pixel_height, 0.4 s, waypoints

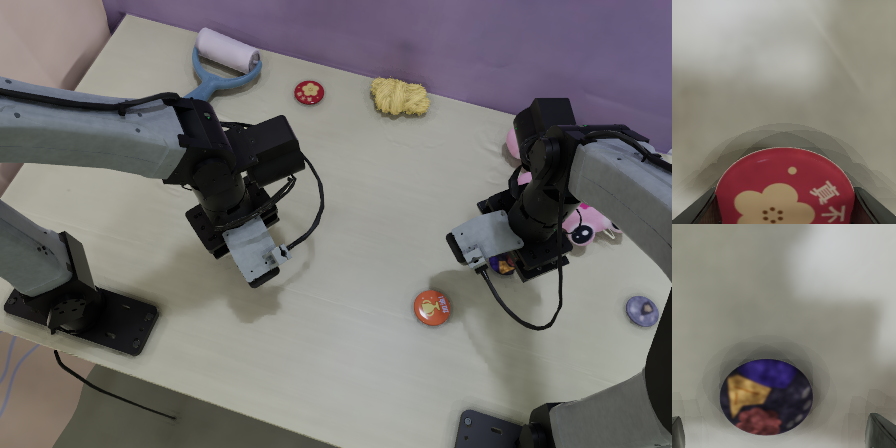R 253 670 289, 0 100 1, -39 -1 92, 72. L -115 685 312, 5 100 3, -82 6 -57, 50. Camera 711, 2 90 44, 100 -2 0

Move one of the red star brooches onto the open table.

R508250041500500500499 L283208077500497499495
